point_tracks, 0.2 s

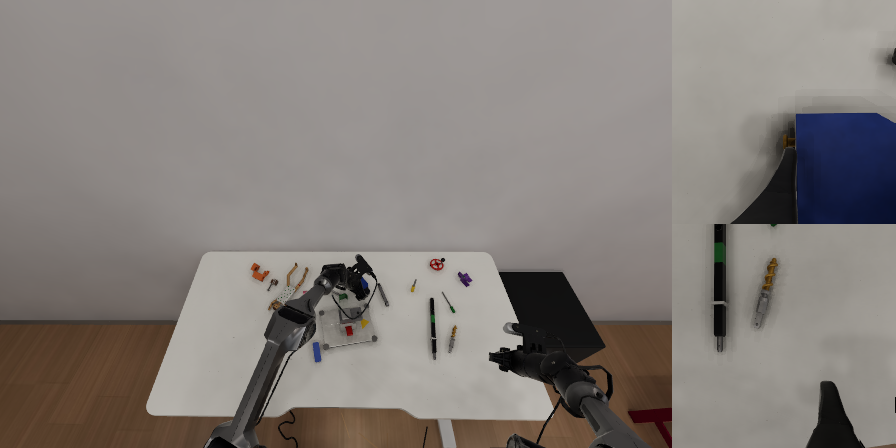R 448 355 794, 2 31 95, 98 17 -7, 35. L 92 232 1127, 43 37 82, 53 63 -56, 74. Camera 1019, -2 -67 -75
0: (533.5, 364.9, 0.679)
1: (495.2, 356.4, 0.796)
2: (516.5, 360.7, 0.792)
10: (347.7, 279.0, 1.028)
11: (367.9, 295.5, 1.101)
12: (353.4, 276.8, 1.153)

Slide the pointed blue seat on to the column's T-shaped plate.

0: (533.6, 364.9, 0.679)
1: (495.0, 356.3, 0.795)
2: (516.7, 360.8, 0.791)
10: (347.7, 279.0, 1.028)
11: (364.6, 291.2, 1.112)
12: (356.5, 280.8, 1.142)
